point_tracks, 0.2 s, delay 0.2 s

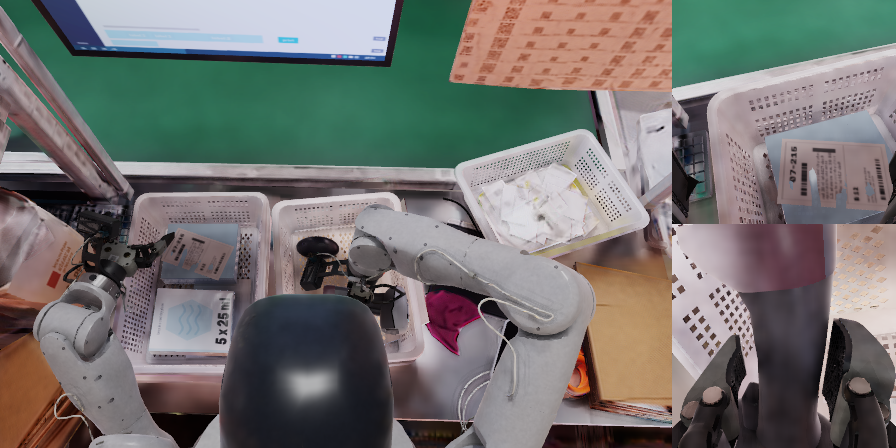R 46 167 1112, -11 59 80, 22 -77 60, 49. L -388 0 1041, 26 -74 62, 96 25 -10, 121. Camera 1259, 1 -41 -91
0: (365.8, 272.5, 1.017)
1: (354.0, 315.5, 1.092)
2: (360.2, 287.9, 1.133)
10: (111.8, 271.4, 0.966)
11: (175.8, 233.0, 1.033)
12: (111.4, 215.4, 1.048)

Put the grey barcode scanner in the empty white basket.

0: (356.8, 289.4, 1.095)
1: (345.0, 322.7, 1.176)
2: (345.1, 312.0, 1.194)
